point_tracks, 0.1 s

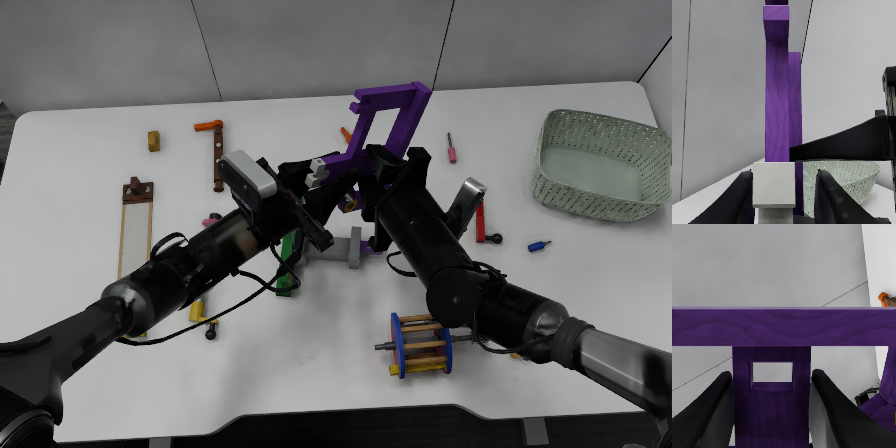R 45 -72 696, -39 -68 62, -29 73 61, 34. L 3 -64 666, 80 -55 23, 59 65 -48, 26. Camera 861, -2 -43 -90
0: (419.4, 232.1, 0.621)
1: (379.9, 147.8, 0.679)
2: (365.5, 182.5, 0.712)
10: (254.6, 226.6, 0.639)
11: (350.7, 182.4, 0.655)
12: (327.6, 158.8, 0.678)

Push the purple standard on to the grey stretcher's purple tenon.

0: (419.4, 232.2, 0.621)
1: (375.2, 159.1, 0.690)
2: (369.8, 172.0, 0.702)
10: (254.8, 225.2, 0.641)
11: (349.8, 179.9, 0.658)
12: (326.8, 157.1, 0.680)
